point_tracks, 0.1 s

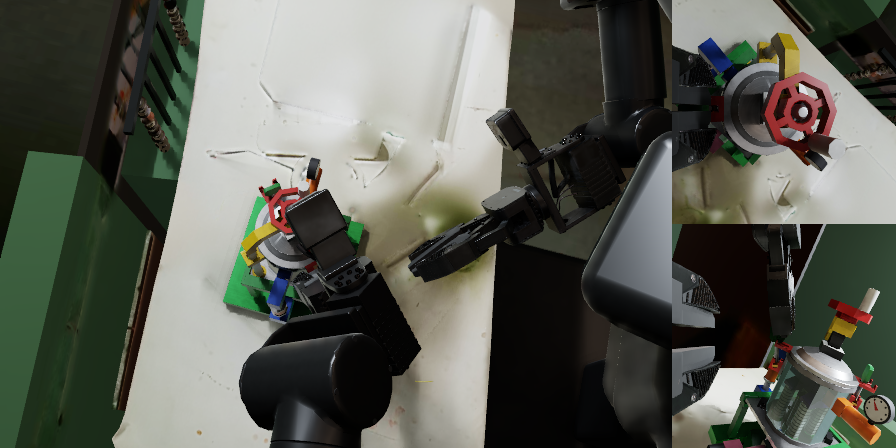R 110 55 924, -87 49 1, -8 -17 98, 18. L -18 62 901, -23 -13 97, 86 -49 14, 6. Camera 1105, 0 -30 -96
0: (501.1, 221.6, 0.923)
1: (423.3, 269.9, 0.906)
2: (417.6, 263.3, 0.943)
10: (343.8, 293.5, 0.785)
11: (330.1, 267.7, 0.903)
12: (312.7, 277.7, 0.899)

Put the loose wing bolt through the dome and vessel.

0: (501.1, 221.6, 0.923)
1: (423.3, 269.9, 0.906)
2: (417.5, 263.2, 0.943)
10: (340.2, 287.1, 0.786)
11: (325.3, 260.8, 0.903)
12: (309.4, 269.9, 0.900)
